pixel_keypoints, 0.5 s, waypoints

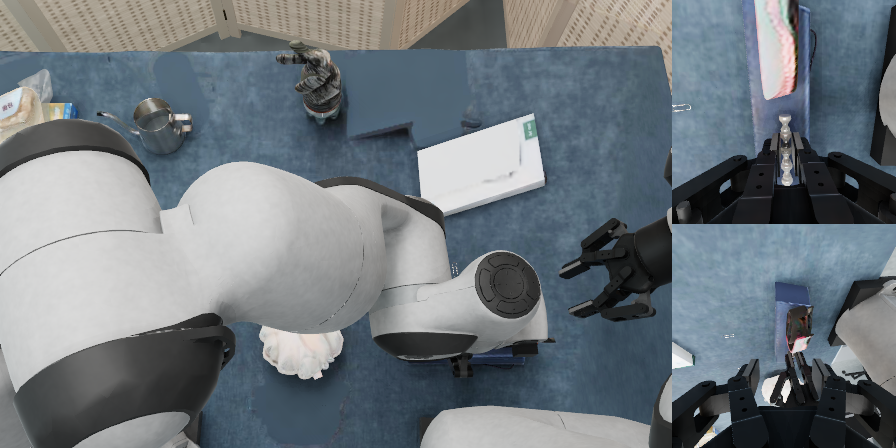R 328 89 871, -61 45 65, 5 85 -53, 48. L 170 170 948, -1 34 94, 1 94 -34, 10. Camera 1017, 0 -33 -94

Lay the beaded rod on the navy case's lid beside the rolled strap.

R821542499733565500746632500 L629647508614679509613659505
